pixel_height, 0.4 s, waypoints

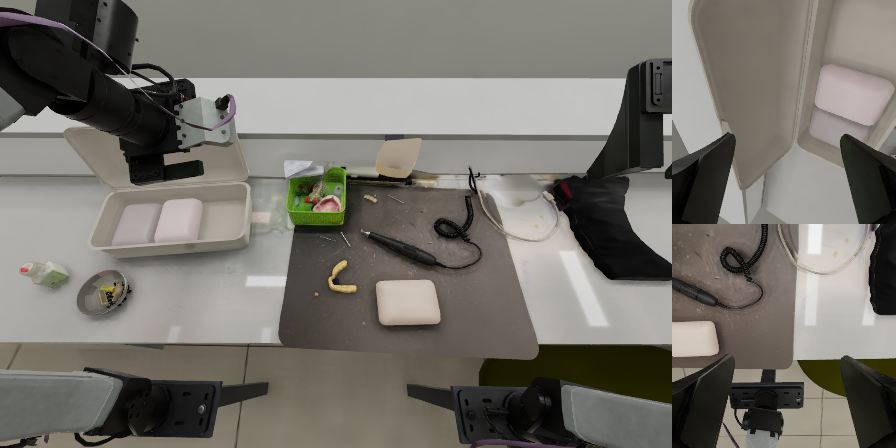R 357 248 215, 2 88 48, 100 -1 -2, 87. L -284 330 333, 6 88 48, 11 47 -88, 87. Camera 558, -1 87 49, 100 1 0

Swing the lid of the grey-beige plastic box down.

R638167311 L141124231514499513500
